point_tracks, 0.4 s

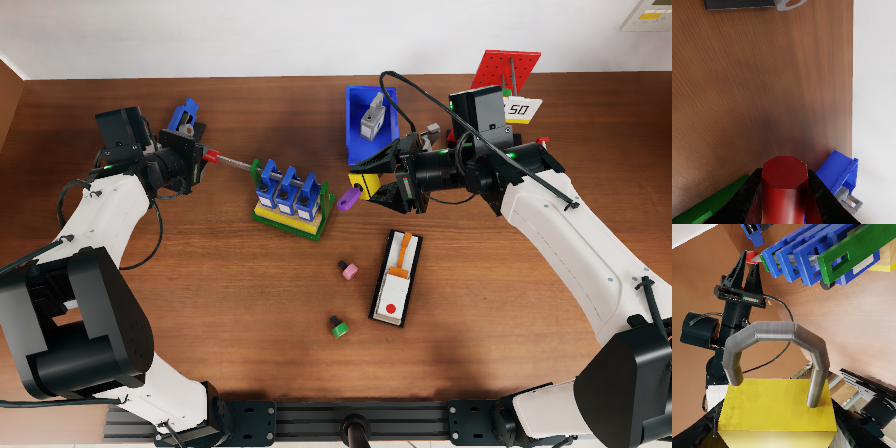R 44 -66 622, -89 8 45, 33 78 53, 44. L -256 -135 778, 26 -35 90, 24 -88 -41, 21. Camera 790, -1 -37 -93
0: (443.6, 170.1, 0.569)
1: (358.2, 163.0, 0.605)
2: (370.5, 197.9, 0.639)
10: (162.1, 167.8, 0.670)
11: (203.5, 143.3, 0.770)
12: (201.3, 163.6, 0.787)

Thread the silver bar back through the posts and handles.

0: (443.6, 170.0, 0.568)
1: (359.5, 166.8, 0.609)
2: (369.3, 194.4, 0.635)
10: (173.5, 171.1, 0.669)
11: (213.7, 149.7, 0.771)
12: (212.1, 163.4, 0.783)
